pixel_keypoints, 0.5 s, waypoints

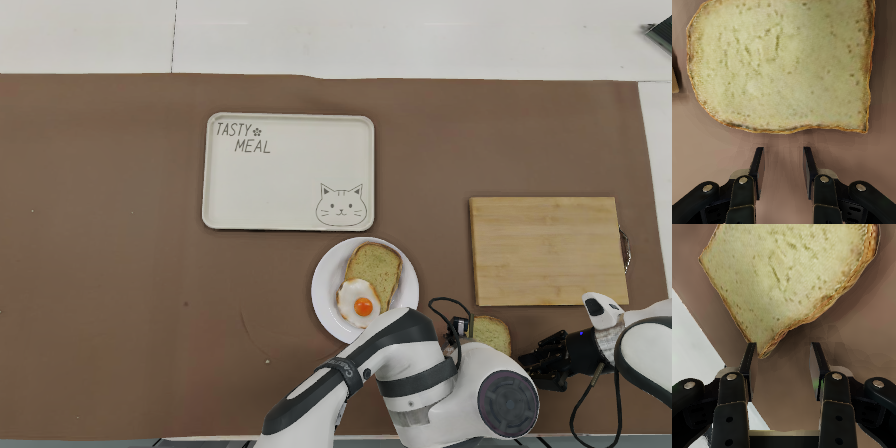R 380 292 693, -48 51 71, 59 -41 69, 40. L 233 256 711, 12 17 98, -17 97 -15, 36. Camera 757, 2 -15 -99

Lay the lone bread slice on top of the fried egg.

R738689523678725524684698517 L620699526607700522610663521
